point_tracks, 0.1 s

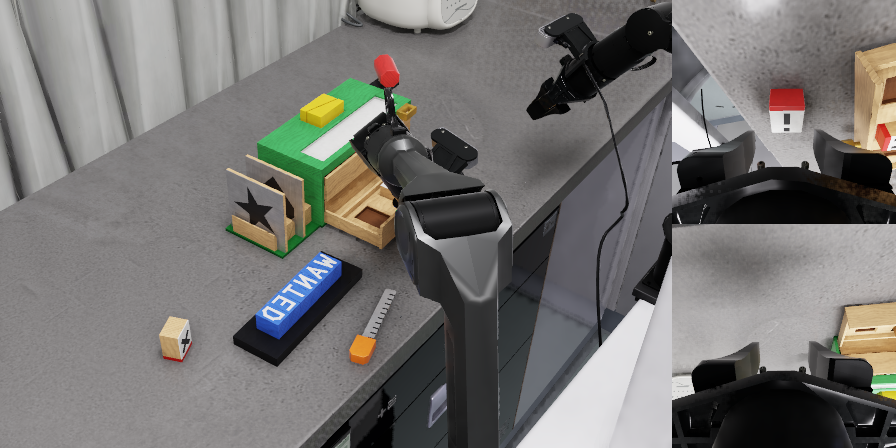R 324 -186 1305, -45 34 83, -70 45 -56, 47. L 150 5 1183, 43 47 77, -57 -52 63, 57. Camera 806, 0 -78 -63
0: (600.3, 65.7, 1.206)
1: (557.6, 96.3, 1.324)
2: (533.3, 112.2, 1.286)
10: (412.4, 184.1, 1.090)
11: (425.3, 213.7, 1.207)
12: (461.1, 242.2, 1.158)

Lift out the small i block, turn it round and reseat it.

10: (411.0, 192.1, 1.102)
11: (423.2, 221.7, 1.218)
12: (458.6, 250.4, 1.169)
